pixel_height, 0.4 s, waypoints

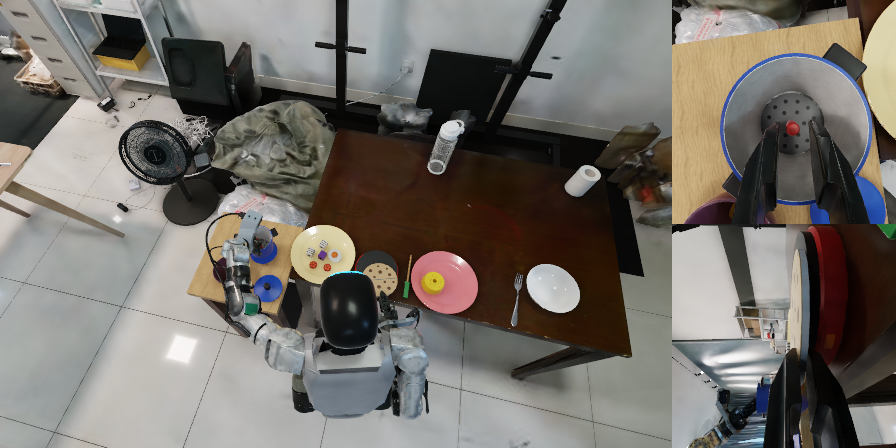R 146 1127 374, -15 7 99, 1 100 -7, 5. L -263 1053 535, 23 78 58, 93 0 -37, 20. Camera 1163, 0 87 49, 100 0 0

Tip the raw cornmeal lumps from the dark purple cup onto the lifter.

R382294036500500500495 L255238136500500500501
